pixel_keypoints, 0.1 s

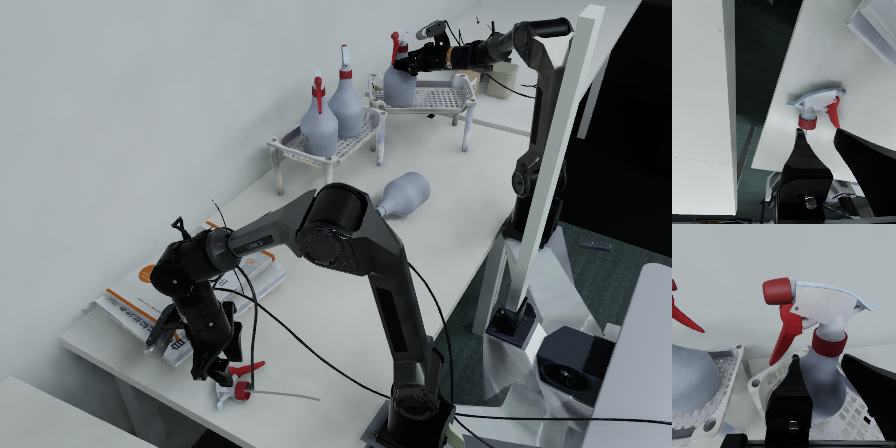R 177 -423 1513, -74 -14 65, 62 -50 60, 53. L -171 231 939, 19 80 57, 21 -60 77, 39. Camera 834, 0 -79 -62

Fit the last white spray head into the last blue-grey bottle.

R608253500559263498576248501 L370636500400695498388735502
